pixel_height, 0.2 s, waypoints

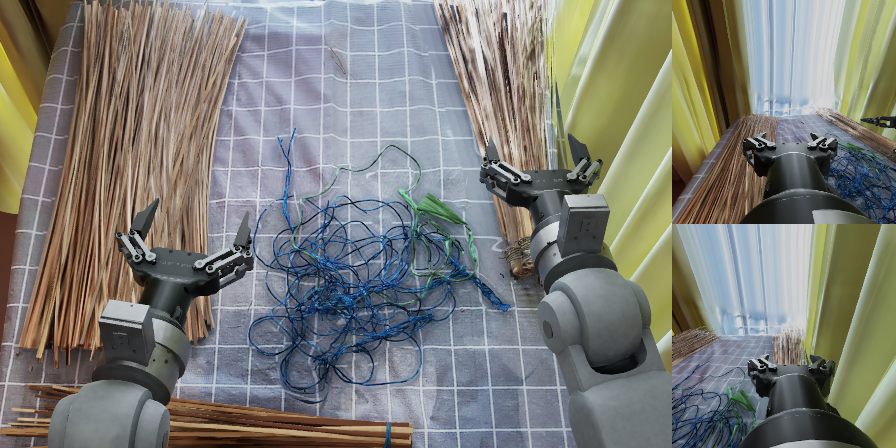R 236 891 560, -3 35 93, 100 0 3, 95. L -149 847 442, 17 29 94, 99 -2 -17, 102. Camera 995, 0 90 44, 100 0 0

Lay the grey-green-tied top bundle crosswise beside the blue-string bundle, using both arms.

R523102101492501501493
